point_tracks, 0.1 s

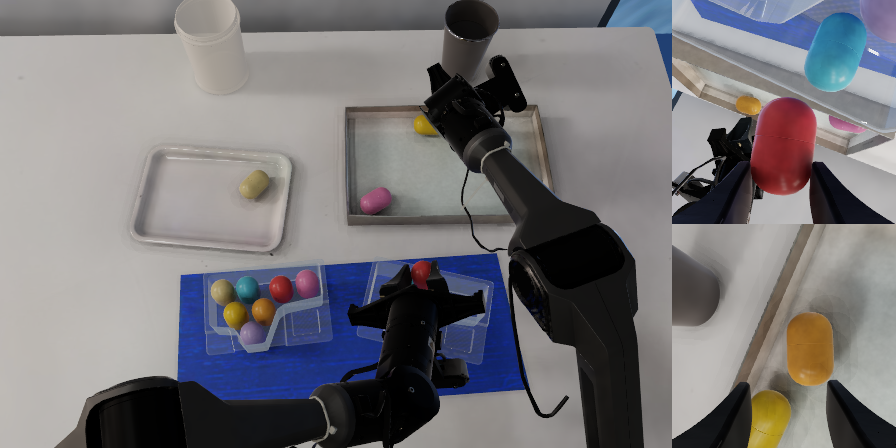R 195 -163 940, 24 -10 97, 42 91 -1, 39. L 110 66 778, 22 -52 83, -93 14 33, 31. Camera 855, -1 -42 -91
0: (457.0, 114.2, 0.824)
1: (452.2, 103.0, 0.940)
2: (468.4, 137.1, 0.939)
10: (410.4, 337.2, 0.678)
11: (401.9, 277.2, 0.786)
12: (440.4, 272.7, 0.769)

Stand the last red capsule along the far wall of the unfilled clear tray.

0: (462.5, 108.8, 0.823)
1: (458.3, 98.2, 0.939)
2: (470.7, 133.5, 0.940)
10: (437.6, 346.1, 0.678)
11: (427.6, 278.4, 0.780)
12: (464.3, 280.6, 0.769)
